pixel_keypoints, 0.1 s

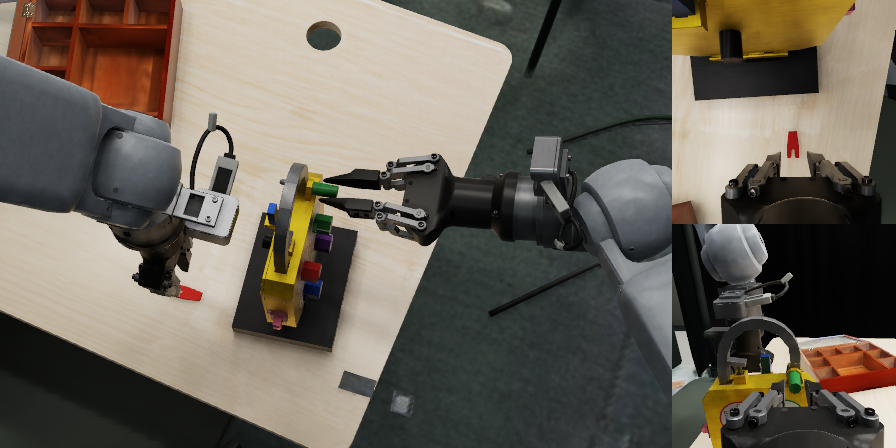R -4 -34 908, -95 -9 29, 21 -88 42, 23. L -181 65 1022, 0 39 92, -24 89 -38, 30. Camera 1015, 0 -39 -92

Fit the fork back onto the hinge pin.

R610466500491481499501422501 L329528505339617504353553506
